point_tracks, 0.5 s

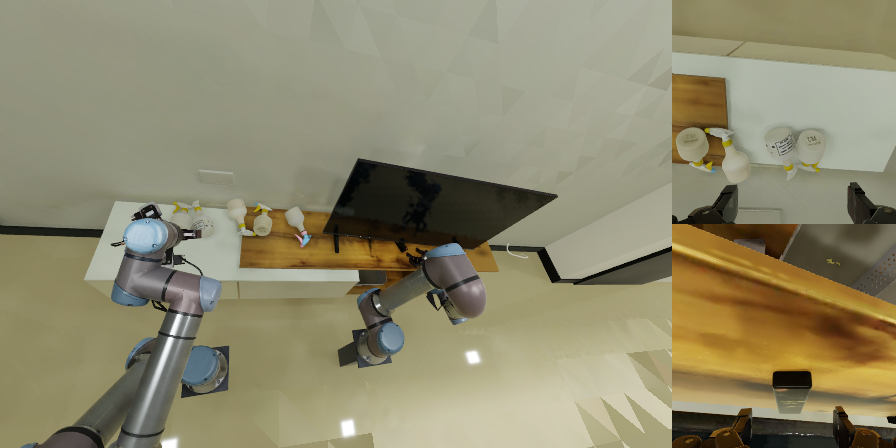R 419 154 1550, -54 -45 71, -84 30 -45, 67. L -509 34 904, -30 2 95, -95 2 -30, 88. Camera 1299, 26 -51 -82
0: (429.1, 264.0, 1.464)
1: (417.8, 249.4, 1.569)
2: (406.4, 254.8, 1.531)
10: (167.6, 235.2, 0.790)
11: (158.4, 235.1, 0.888)
12: (196.1, 234.1, 0.920)

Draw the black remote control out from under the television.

0: (420.8, 259.7, 1.512)
1: (410.0, 245.8, 1.616)
2: (399.0, 251.2, 1.577)
